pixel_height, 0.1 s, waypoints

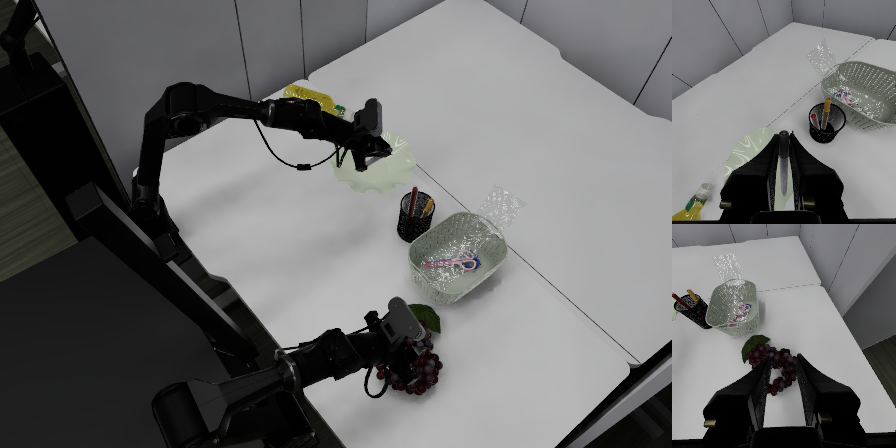R 143 1040 442, 66 65 38, 48 2 -87, 31. L 110 1041 917, 77 61 15, 0 24 -97, 13. Camera 1259, 0 83 56, 100 0 0

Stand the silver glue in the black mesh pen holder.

R413343219500500500501 L408153254489501474487
